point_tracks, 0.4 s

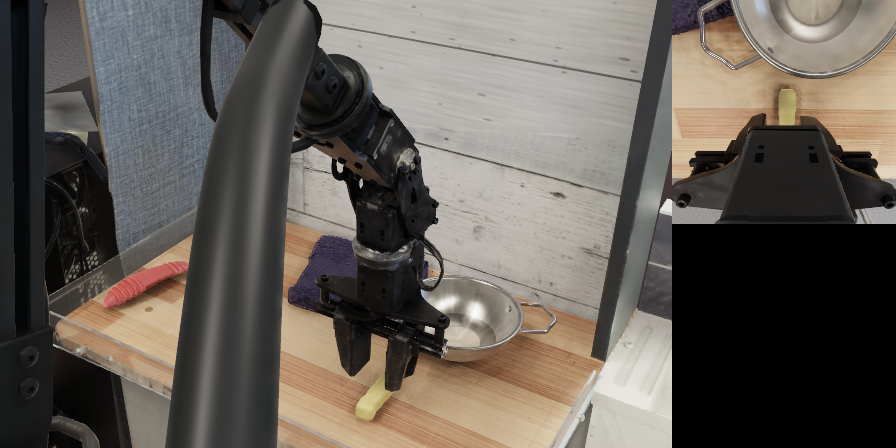R 29 98 591, -1 88 47, 84 26 -47, 27. Camera 409, 0 -87 -49
0: (383.3, 211.6, 0.534)
1: (349.0, 351.2, 0.602)
2: (407.1, 373.7, 0.580)

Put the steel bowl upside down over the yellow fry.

0: (471.8, 175.9, 0.500)
1: (415.7, 291.8, 0.592)
2: (465.4, 332.7, 0.567)
